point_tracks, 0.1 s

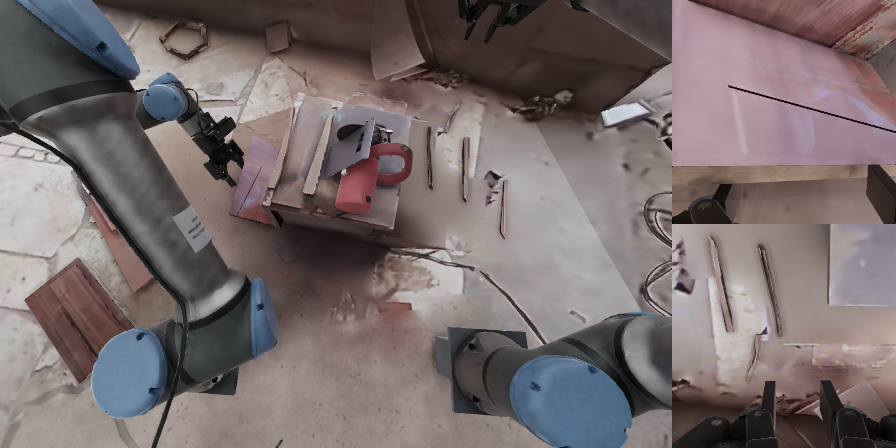R 264 -354 507, 7 16 98, -97 -22 11, 30. L -307 -148 882, 47 70 53, -22 68 -70, 80. Camera 841, -3 -29 -96
0: (516.7, -39.8, 0.389)
1: (493.4, 34.2, 0.504)
2: (465.5, 30.2, 0.510)
10: (214.2, 145.9, 0.818)
11: (232.9, 187.0, 0.847)
12: (247.5, 169.5, 0.917)

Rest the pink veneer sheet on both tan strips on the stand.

0: (516.9, -39.9, 0.389)
1: (493.3, 34.2, 0.504)
2: (465.7, 30.2, 0.509)
10: (214.2, 144.5, 0.820)
11: (234.0, 184.8, 0.839)
12: (247.5, 169.3, 0.916)
